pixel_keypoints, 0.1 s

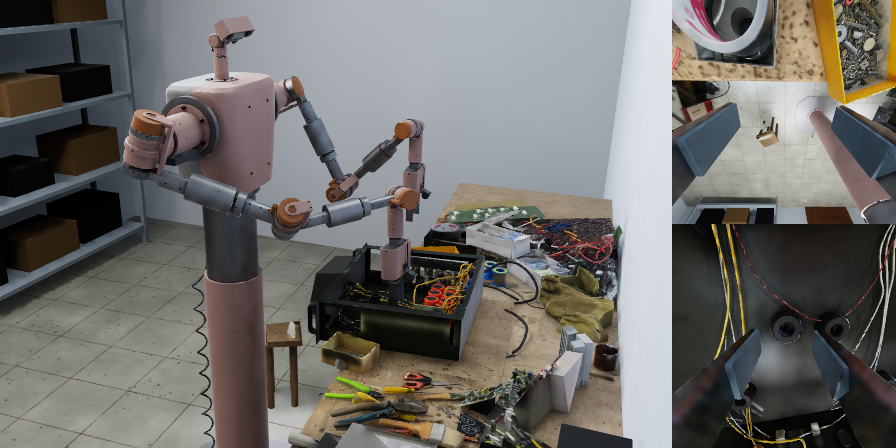R 166 208 1867, 3 98 20, -40 19 -90, 44. L 253 -34 2249, -1 95 32, -35 30 -89, 78. Camera 879, 0 -94 -34

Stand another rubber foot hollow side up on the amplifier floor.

R560547499565605501556616497 L578432500
